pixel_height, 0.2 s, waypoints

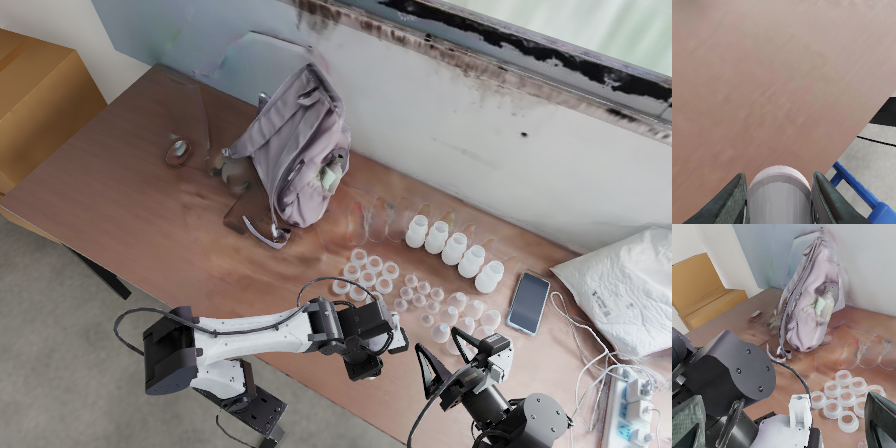R 172 724 212, -49 11 86, 85 31 44, 78. L 79 952 234, 43 90 -10, 27 -24 -93, 33. Camera 1078, 0 85 52, 100 0 0

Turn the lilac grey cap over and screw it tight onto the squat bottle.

R432344353503492507495 L371355179487488486467
